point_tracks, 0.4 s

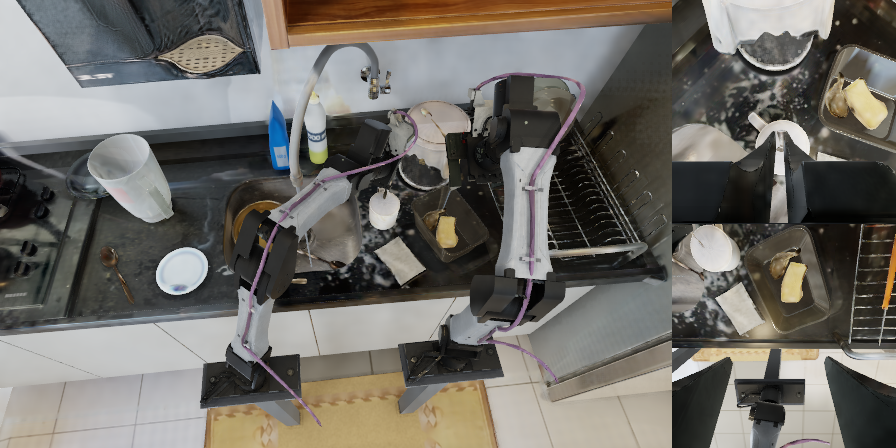R 280 -86 821, -3 6 100, 100 -7 4, 87. L 139 -126 1001, 57 -21 79, 74 56 -38, 7. Camera 983, -2 -52 -85
0: (497.8, 171.0, 0.702)
1: (446.7, 183.9, 0.820)
2: (498.1, 180.2, 0.823)
10: (367.2, 179.8, 0.906)
11: (395.9, 176.5, 0.996)
12: (387.4, 171.0, 1.006)

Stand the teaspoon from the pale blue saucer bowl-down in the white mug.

0: (497.8, 170.9, 0.702)
1: (446.7, 183.8, 0.820)
2: (498.1, 180.2, 0.823)
10: (368.3, 186.2, 0.923)
11: (395.3, 182.0, 1.015)
12: (389.1, 177.9, 1.023)
